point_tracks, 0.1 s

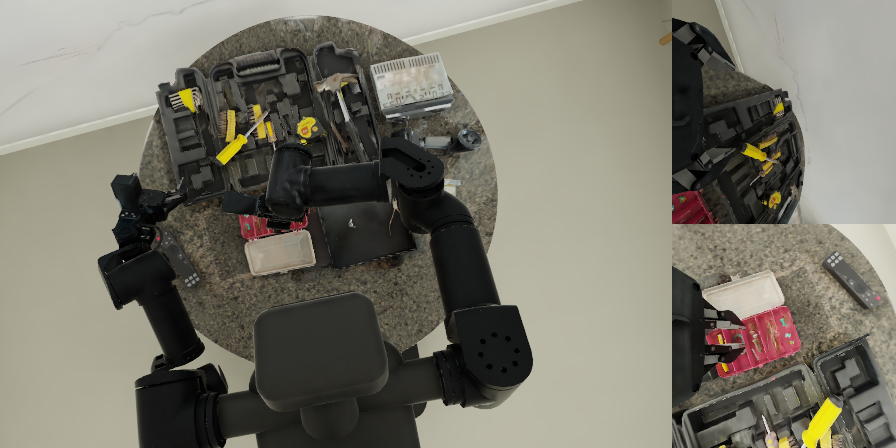R -143 -16 1196, -15 9 98, 14 -98 11, 23. L -411 -116 1136, 9 -76 64, 99 10 -2, 107. Camera 1270, 0 -7 -100
0: (280.6, 211.9, 1.077)
1: (277.6, 225.9, 1.193)
2: (280.2, 209.0, 1.198)
10: (144.9, 212.7, 1.058)
11: (188.9, 177.7, 1.134)
12: (136.2, 172.4, 1.137)

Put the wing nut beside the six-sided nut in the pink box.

0: (292.0, 213.4, 1.066)
1: (287.4, 226.4, 1.182)
2: (292.5, 209.9, 1.187)
